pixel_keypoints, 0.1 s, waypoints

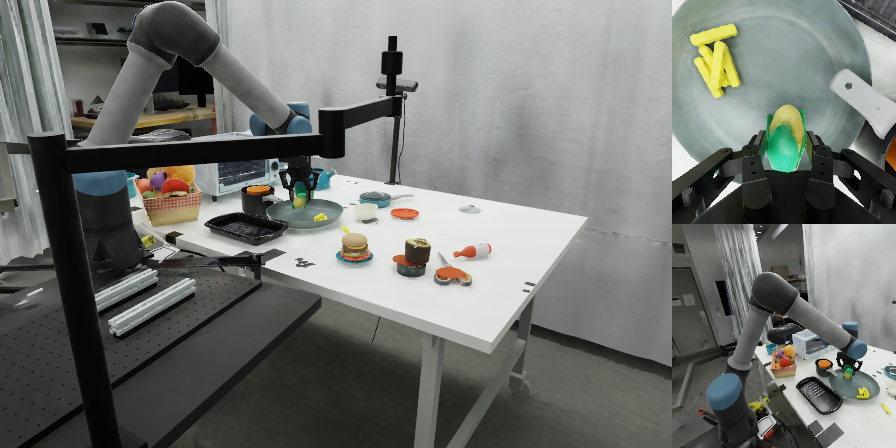R -117 -90 1632, 1 94 33, -98 -6 18, 43. Camera 524, 0 -94 -33

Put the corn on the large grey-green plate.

R463405500467458503460458498
